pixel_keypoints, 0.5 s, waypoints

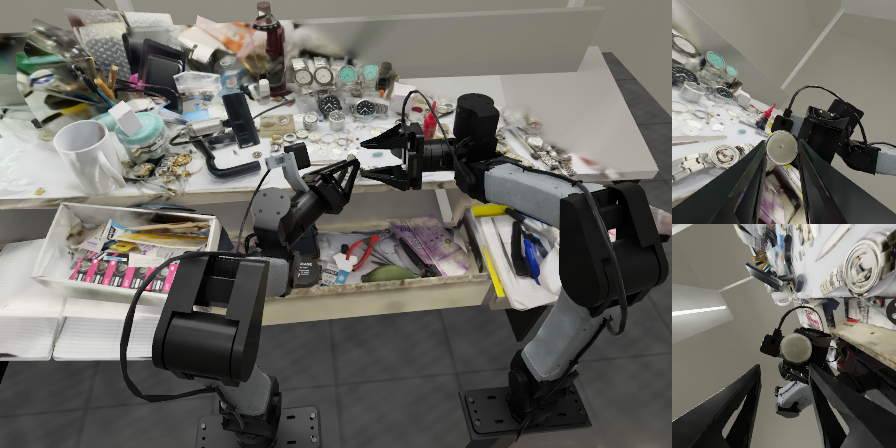R 57 -113 779, -100 5 1, 5 85 53, 52. L 20 -102 794, 66 -69 31, 48 6 -87, 36. Camera 812, 0 -64 -77

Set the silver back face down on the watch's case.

R590403514522379520523432514 L463482487515406483500407478
